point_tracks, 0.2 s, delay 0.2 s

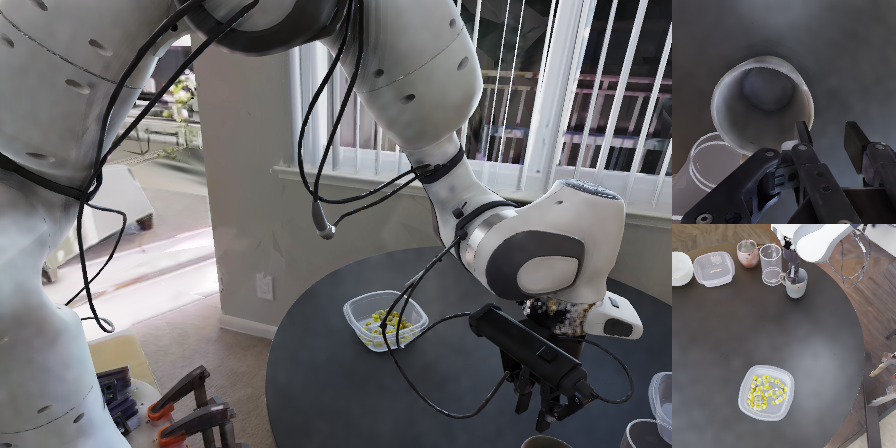R 283 274 645, -2 92 39, -49 -35 80, 31. Camera 660, 2 -91 -42
0: (549.5, 346.1, 0.598)
1: (547.6, 426.3, 0.625)
2: (518.2, 402.2, 0.665)

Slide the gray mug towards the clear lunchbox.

0: (557.9, 350.8, 0.585)
1: (553.7, 430.7, 0.615)
2: (523.8, 405.6, 0.655)
